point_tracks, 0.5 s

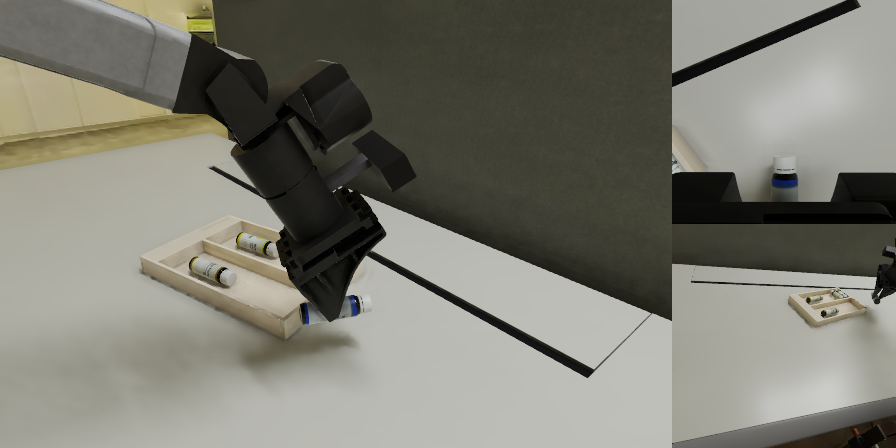R -11 87 484, 49 73 48, 24 42 -88, 21. Camera 349, -1 -90 -43
0: (262.8, 223.8, 0.426)
1: (322.2, 294.0, 0.502)
2: (330.6, 315.5, 0.466)

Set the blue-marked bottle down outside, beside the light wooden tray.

0: (268.7, 246.4, 0.438)
1: (326.7, 314.5, 0.509)
2: (333.0, 330.5, 0.483)
